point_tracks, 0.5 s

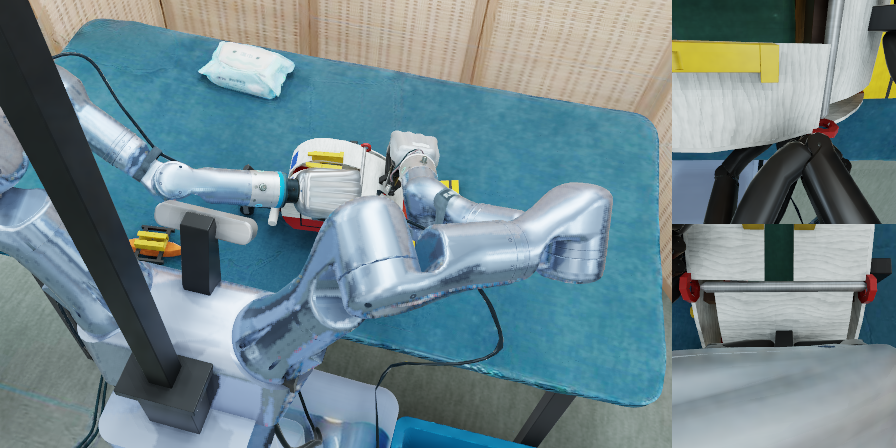R 92 -79 1198, -49 46 74, 11 -80 58, 13, tips -5 100 107, -24 111 137, -25 80 84, -39 82 69, -57 80 62. L 13 -10 1160, 15 63 77, 98 -1 -19, 14, tips 23 95 109, 54 108 136, 46 80 85, 53 84 62, 67 80 48. Camera 1058, 1 -59 -80
0: (427.2, 142.2, 1.110)
1: (386.8, 186.7, 1.189)
2: (388.1, 172.5, 1.208)
3: (-0.005, 0.100, 0.107)
4: (-0.024, 0.111, 0.137)
5: (-0.025, 0.080, 0.084)
6: (-0.039, 0.082, 0.069)
7: (-0.057, 0.080, 0.062)
10: (332.5, 170.2, 1.069)
11: (353.2, 217.8, 1.157)
12: (334.0, 218.1, 1.164)
13: (0.023, 0.095, 0.109)
14: (0.054, 0.108, 0.136)
15: (0.046, 0.080, 0.085)
16: (0.053, 0.084, 0.062)
17: (0.067, 0.080, 0.048)

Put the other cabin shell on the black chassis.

0: (427.8, 140.6, 1.111)
1: (387.5, 182.3, 1.193)
2: (388.3, 173.7, 1.205)
3: (-0.005, 0.100, 0.108)
10: (333.2, 171.6, 1.066)
11: (348.8, 218.6, 1.158)
12: (337.3, 218.9, 1.161)
13: (0.024, 0.095, 0.109)
